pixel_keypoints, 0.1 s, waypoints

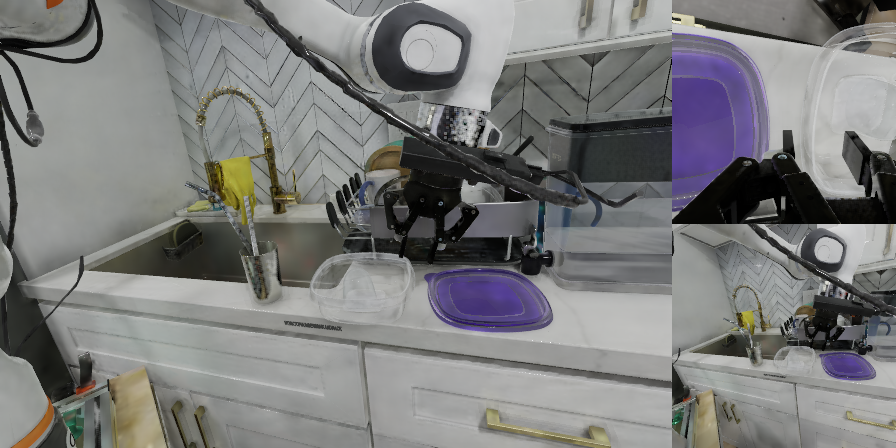R 126 45 516, -14 92 37, -97 -20 13, 42. Camera 557, -11 -94 -33

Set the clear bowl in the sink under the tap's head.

R598435501601552500559539502
